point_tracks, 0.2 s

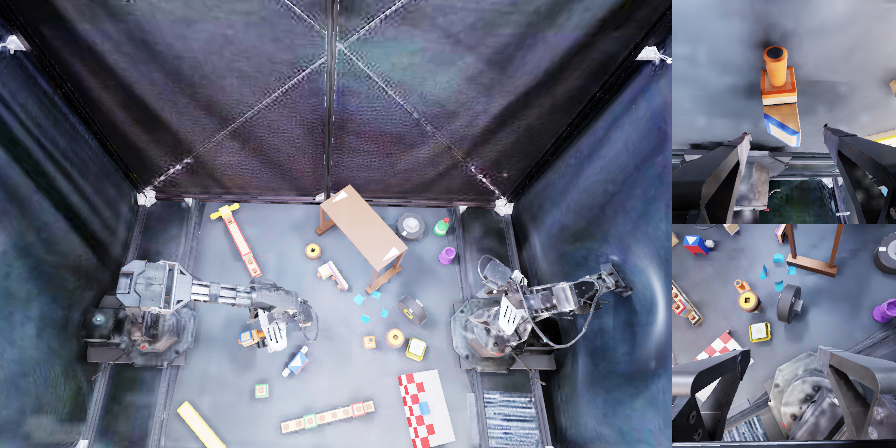R 339 198 1014, -54 24 80, 48 -70 53, 61. L -220 296 1145, -50 50 70, 31 86 -40, 57. Camera 1245, 3 -42 -91
0: (522.0, 301.8, 0.918)
1: (471.8, 319.9, 0.993)
2: (482.1, 293.0, 1.036)
10: (272.6, 317.5, 1.061)
11: (258.3, 346.8, 1.130)
12: (251.8, 319.3, 1.161)

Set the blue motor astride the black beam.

0: (522.1, 301.8, 0.918)
1: (471.9, 319.9, 0.993)
2: (482.1, 293.1, 1.035)
10: (287.0, 327.4, 1.037)
11: (270.4, 352.2, 1.114)
12: (271.9, 323.1, 1.150)
